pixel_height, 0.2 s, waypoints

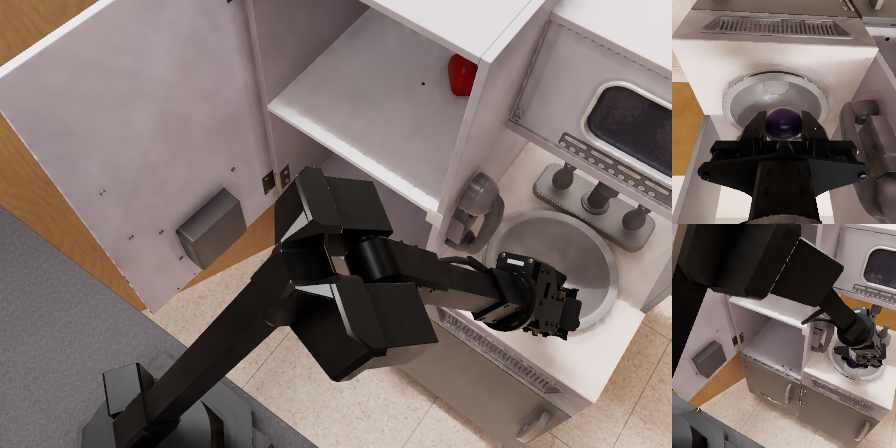R 213 644 256, 25 88 40, -82 -2 56, 32. Camera 827, 0 88 47, 100 0 0

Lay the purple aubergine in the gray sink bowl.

R542286098497512497468
